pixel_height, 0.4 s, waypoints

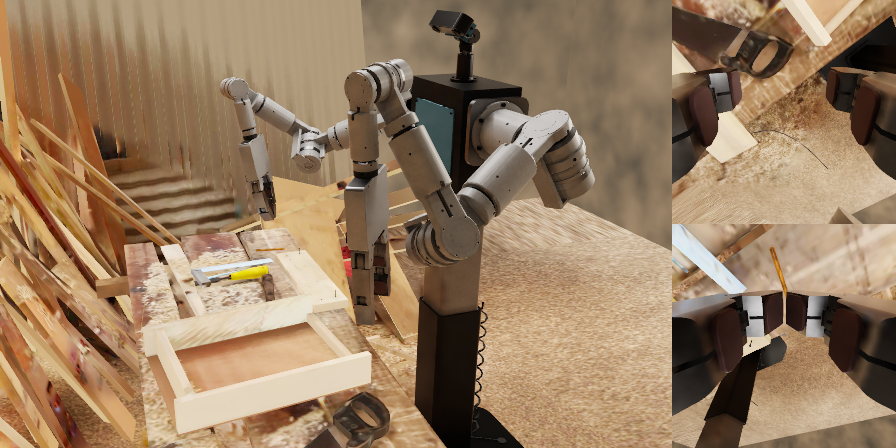R -223 791 2219, 20 98 -4, 22 0 98, 16. L 78 642 1278, 7 100 5, 36 -7 93, 102. Camera 908, 0 34 94, 100 0 0

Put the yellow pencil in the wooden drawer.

R269225096500488492528
